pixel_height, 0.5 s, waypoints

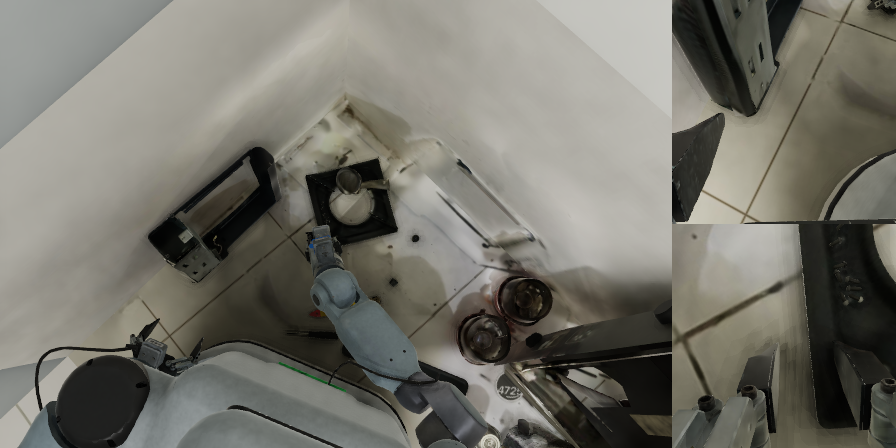R -45 1344 183, -14 84 52, 97 2 23, 33. L -329 1092 -49, 26 71 65, 93 0 -37, 101. Camera 1358, 0 99 16, 100 0 0

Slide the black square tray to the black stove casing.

R324231063501470499501 L182328266500500500500
